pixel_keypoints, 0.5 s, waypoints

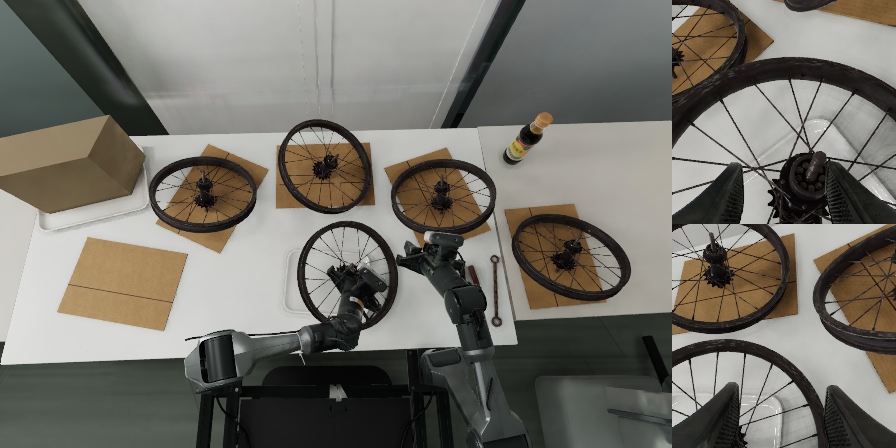R 197 56 938, -23 -42 87, 95 10 30, 45. L 57 131 1016, 15 -44 88, 75 63 19, 44. Camera 1193, 1 -35 -94

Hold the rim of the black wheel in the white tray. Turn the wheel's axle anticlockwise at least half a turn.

R591567531562535539577556536 L453600497493572466466551502
